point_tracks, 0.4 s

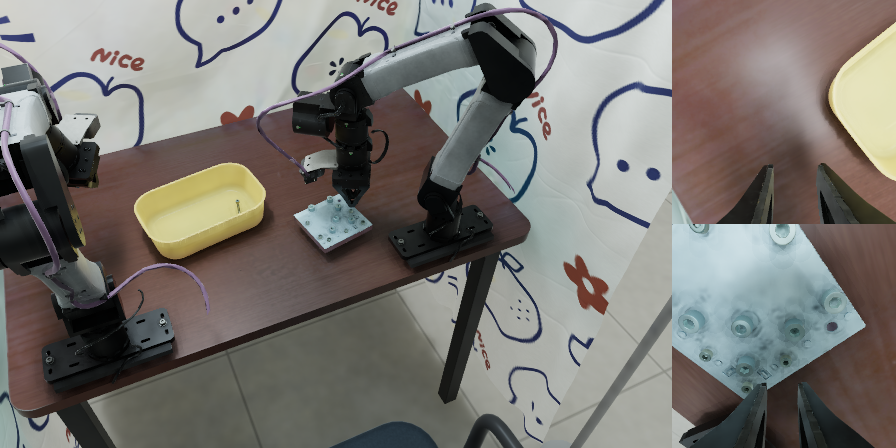R 31 -51 1110, 3 71 70, 9 -70 71, 17. L -437 -74 1009, 3 34 94, 100 5 -5, 24. Camera 828, 0 -70 -71
0: (352.0, 147.2, 1.026)
1: (351.7, 204.0, 1.097)
2: (353.0, 191.0, 1.123)
10: (51.9, 149.5, 0.897)
11: (97.9, 182.0, 1.008)
12: (73.5, 180.9, 1.010)

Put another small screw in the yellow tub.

0: (353.4, 147.9, 1.028)
1: (352.0, 204.1, 1.100)
2: (353.4, 191.6, 1.125)
10: (52.0, 149.5, 0.897)
11: (98.1, 182.0, 1.008)
12: (73.5, 180.8, 1.010)
